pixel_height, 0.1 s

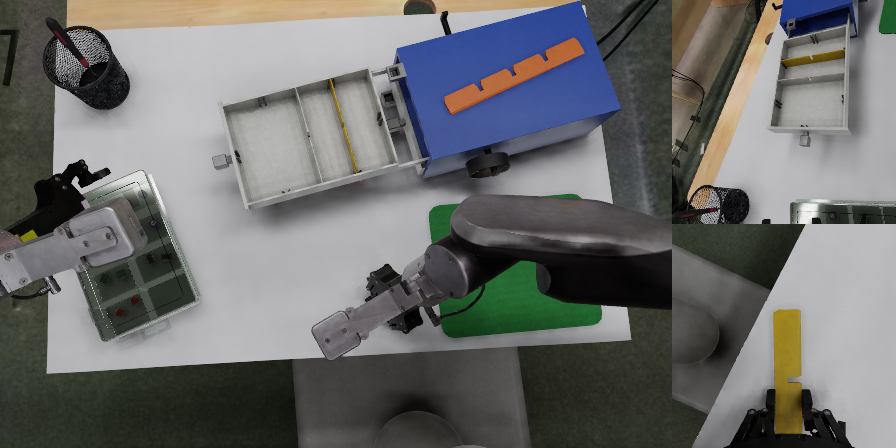R 60 802 26, -30 94 -17, -50 0 87, 25. L -246 610 136, 29 77 57, 38 45 -81, 39. Camera 816, 0 98 17, 100 0 0

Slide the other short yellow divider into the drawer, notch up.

R380307014500500500475 L106197206500500500501
